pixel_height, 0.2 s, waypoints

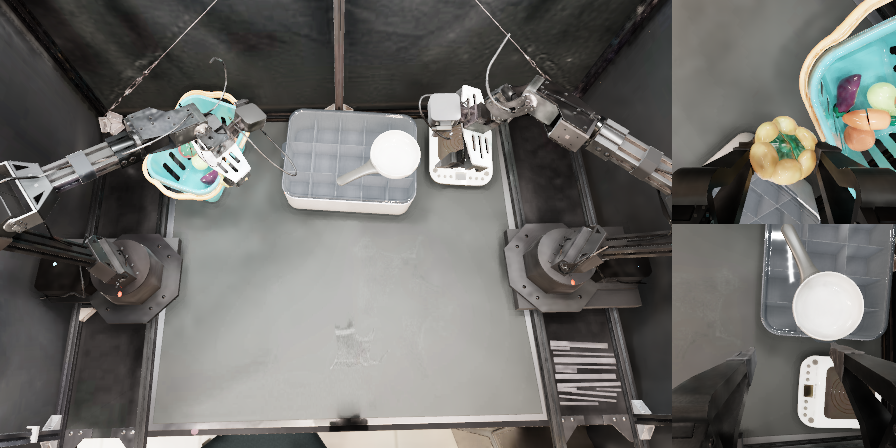R 192 793 446, -49 87 6, -4 -9 100, 65. L -224 897 444, 7 100 4, -70 2 72, 50. Camera 1069, 0 94 35, 100 0 0

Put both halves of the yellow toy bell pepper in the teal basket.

R420151250502491491496 L207160182497491503496
